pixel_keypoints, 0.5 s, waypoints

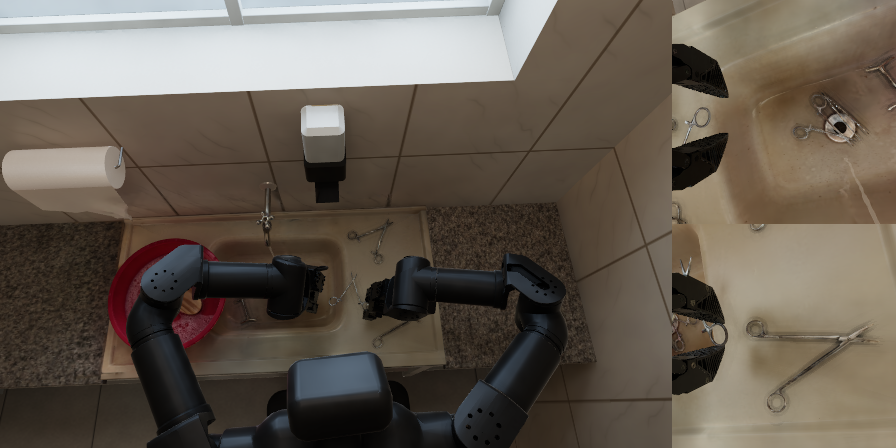R 89 239 1287, -23 30 93, -17 92 -34, 25. L -53 213 1278, 13 38 92, 22 -91 34, 42. Camera 1346, -1 -38 -92

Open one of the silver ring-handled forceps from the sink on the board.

R584588526567596519567606526 L445607570450602567458633565
